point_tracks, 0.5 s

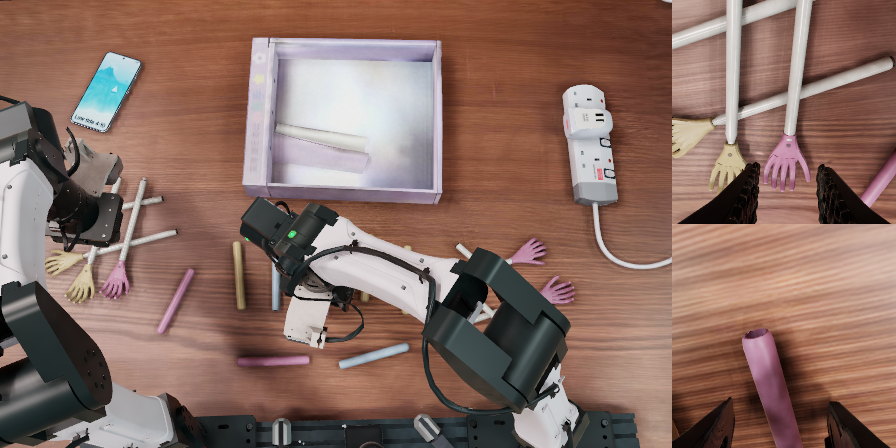R -19 98 901, 4 32 95, -98 -18 10, 42. L -334 14 848, 1 31 95, 99 10 -4, 26. Camera 906, -1 -30 -95
0: (318.4, 268.6, 0.788)
1: (343.5, 292.4, 0.898)
2: (303.8, 284.5, 0.904)
10: (66.1, 205.2, 0.734)
11: (119.2, 235.1, 0.847)
12: (87.6, 232.0, 0.849)

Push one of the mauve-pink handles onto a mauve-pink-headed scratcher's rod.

0: (324.7, 270.1, 0.806)
1: (351.1, 294.8, 0.914)
2: (312.1, 286.7, 0.923)
10: (72.3, 209.6, 0.741)
11: (124.0, 240.5, 0.853)
12: (93.9, 236.3, 0.856)
